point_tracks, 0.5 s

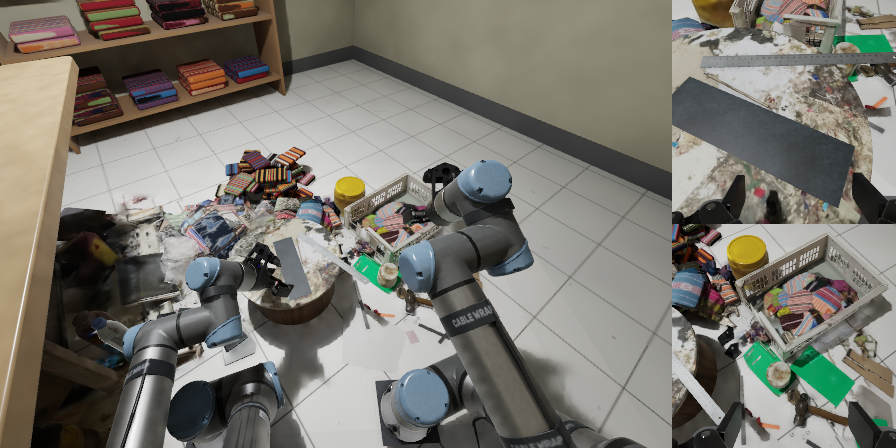R 248 -4 763, -2 22 97, 100 -4 3, 88. L -169 177 879, 42 22 88, 73 49 -47, 88. Camera 846, 0 -66 -75
0: (442.4, 210.8, 0.646)
1: (406.1, 223.3, 0.762)
2: (444.5, 221.7, 0.765)
10: (258.0, 277.6, 0.773)
11: (294.2, 289.6, 0.854)
12: (272.5, 270.0, 0.905)

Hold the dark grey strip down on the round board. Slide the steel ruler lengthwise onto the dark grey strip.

10: (265.0, 289.2, 0.792)
11: (300.9, 301.2, 0.865)
12: (282.5, 278.2, 0.921)
